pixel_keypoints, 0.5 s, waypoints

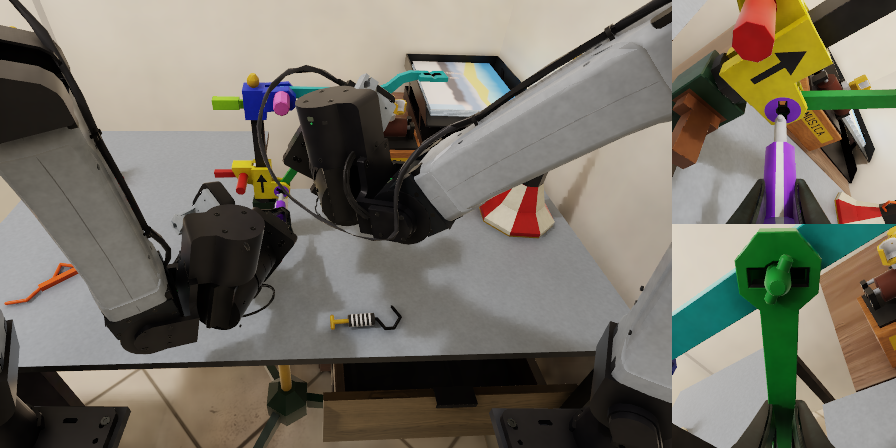R -20 -120 556, -18 -51 84, 82 40 41, 11. L -81 -8 574, 23 -50 84, 56 -64 -53, 14. Camera 465, 3 -75 -66

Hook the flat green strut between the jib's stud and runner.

R501422500479365504492375496 L410555513448477517440490503
